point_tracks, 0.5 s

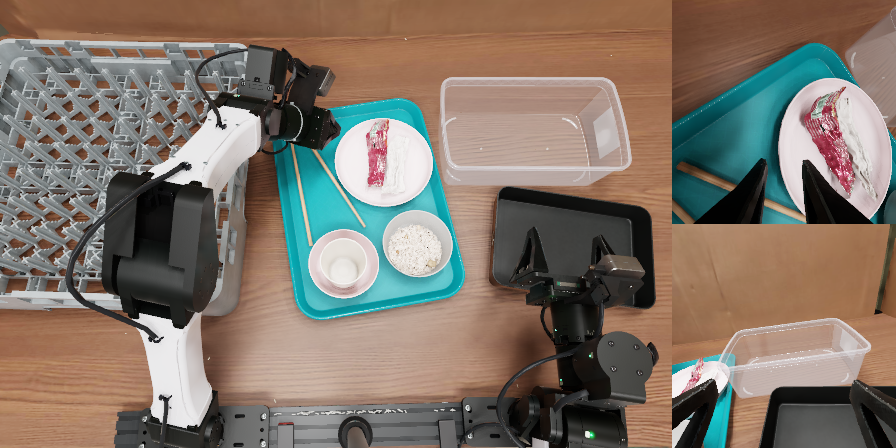R 322 23 626, 8 -93 37, 99 11 7, 94. L -11 -173 811, 59 -8 80, 78 32 -54, 27. Camera 790, -1 -33 -95
0: (576.2, 327.2, 0.582)
1: (526.8, 236.1, 0.622)
2: (604.8, 245.0, 0.630)
10: (284.5, 121.7, 0.715)
11: (339.8, 131.4, 0.799)
12: (319.9, 126.0, 0.824)

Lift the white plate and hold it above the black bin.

10: (290.6, 119.8, 0.727)
11: (345.2, 129.0, 0.809)
12: (325.9, 123.7, 0.834)
